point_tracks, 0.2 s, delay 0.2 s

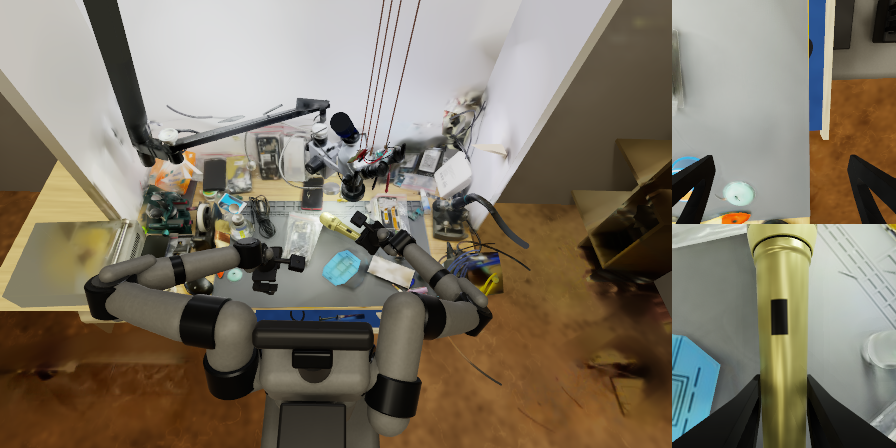R 84 52 1326, -51 8 86, 56 -73 40, 29. L -188 161 1130, 7 58 81, -4 81 -58, 89. Camera 1172, 3 -55 -84
0: (381.3, 237.1, 1.223)
1: (356.5, 244.2, 1.316)
2: (364.0, 233.6, 1.336)
10: (263.4, 257.9, 1.033)
11: (270.0, 295.4, 1.098)
12: (275.1, 262.4, 1.162)

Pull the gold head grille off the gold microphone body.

0: (401.8, 243.2, 1.166)
1: (375.9, 249.4, 1.261)
2: (378.5, 244.7, 1.270)
10: (286.2, 245.7, 1.053)
11: (299.2, 283.7, 1.112)
12: (305.7, 252.0, 1.175)
